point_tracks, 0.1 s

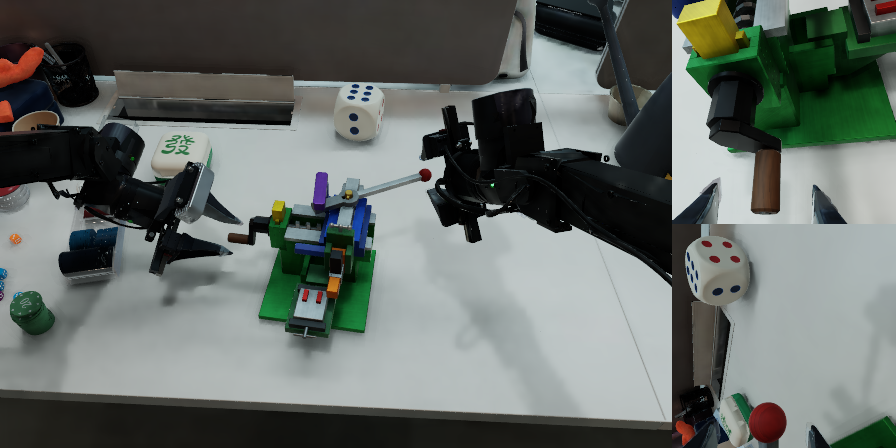R 128 -67 701, -30 -12 95, 24 95 20, 46. L -153 16 726, 86 35 37, -15 87 -47, 47. Camera 616, 0 -68 -73
0: (480.0, 177.9, 0.587)
1: (425.1, 151.1, 0.694)
2: (434.9, 198.0, 0.707)
10: (142.2, 204.5, 0.682)
11: (221.3, 256.7, 0.710)
12: (233.2, 214.9, 0.741)

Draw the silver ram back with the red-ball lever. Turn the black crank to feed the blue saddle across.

0: (475.4, 177.8, 0.596)
1: (421.4, 151.6, 0.703)
2: (431.4, 198.1, 0.716)
10: (149.2, 206.4, 0.684)
11: (227.8, 258.2, 0.714)
12: (239.2, 217.1, 0.744)
